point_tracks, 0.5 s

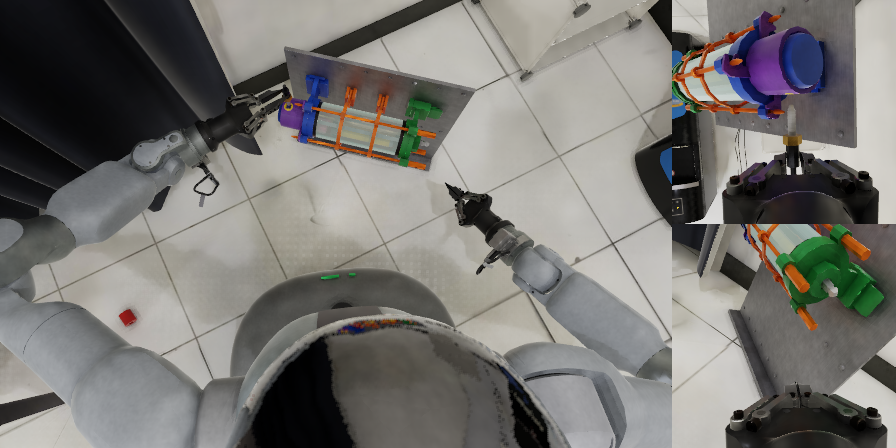R 272 -96 1066, -47 -64 61, 57 -75 -35, 0. L -109 -271 911, 86 -50 9, -51 -85 15, 14. Camera 1268, 0 -18 -98
0: (480.3, 215.7, 0.993)
1: (444.7, 188.0, 1.069)
2: (450.1, 181.6, 1.062)
10: (233.1, 121.9, 0.900)
11: (279.7, 87.6, 0.914)
12: (287.9, 100.8, 0.908)

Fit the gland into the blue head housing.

0: (480.2, 215.7, 0.993)
1: (444.6, 188.0, 1.069)
2: (450.0, 181.6, 1.062)
10: (232.6, 122.3, 0.907)
11: (280.4, 90.9, 0.920)
12: (285.1, 98.5, 0.917)
